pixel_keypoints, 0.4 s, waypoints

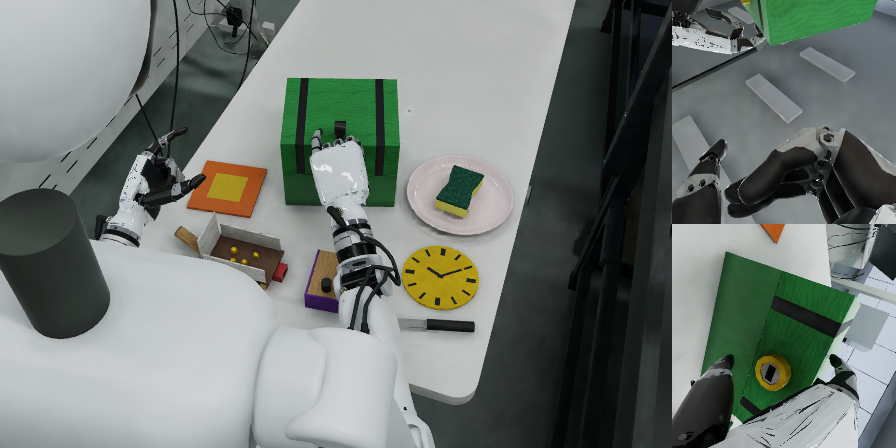R -7 -104 1147, 2 -36 93, -33 -88 -33, 95, tips 10 75 188, 11 192 199, -6 116 148, -24 121 145, -43 126 152. L -226 -109 1093, 77 -58 -27, -36 -74 57, 96, tips 34 76 185, 36 194 196, 43 120 148, 60 122 142, 74 130 132. Camera 938, 0 -63 -77

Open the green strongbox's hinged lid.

R492421505506435503484343505
